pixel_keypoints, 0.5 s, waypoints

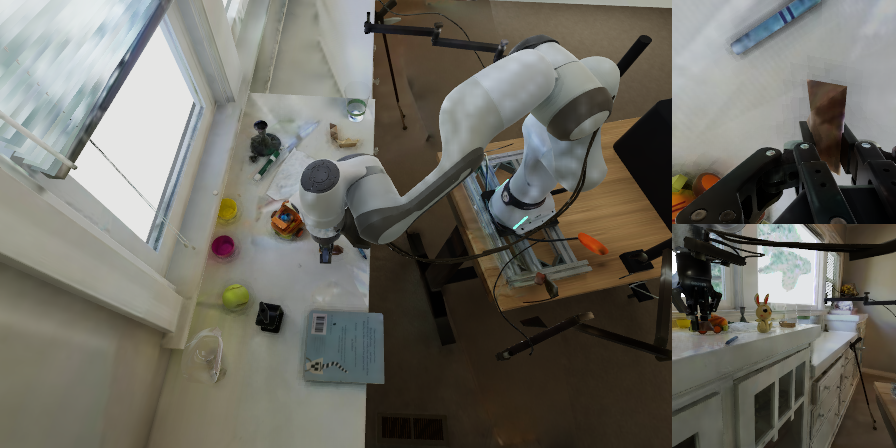R -22 68 947, 2 44 90, -2 90 -44, 22. Camera 914, 0 -45 -89

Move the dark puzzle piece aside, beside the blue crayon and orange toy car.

R492487530494515521491524532
